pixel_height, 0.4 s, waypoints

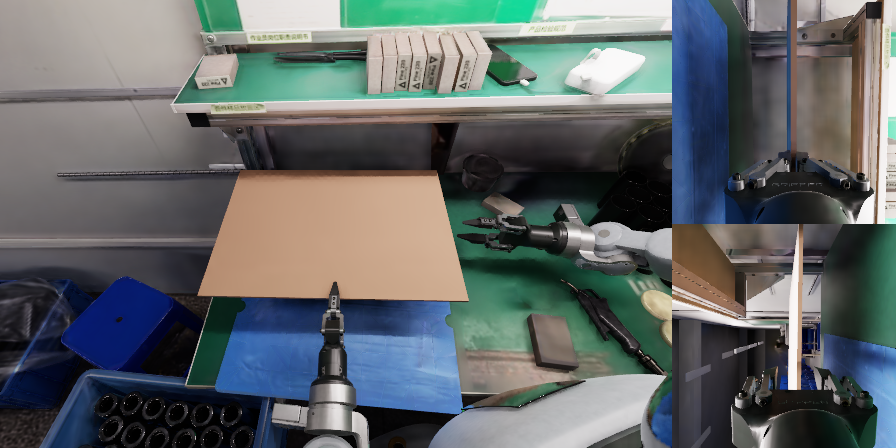R 265 566 440, -99 0 17, 0 100 0, 44. L -22 570 305, 2 1 100, 0 -100 1, 6. Camera 707, -3 77 63, 100 3 0

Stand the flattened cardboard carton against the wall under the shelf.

R465228142501500500501 L334285142501500500494
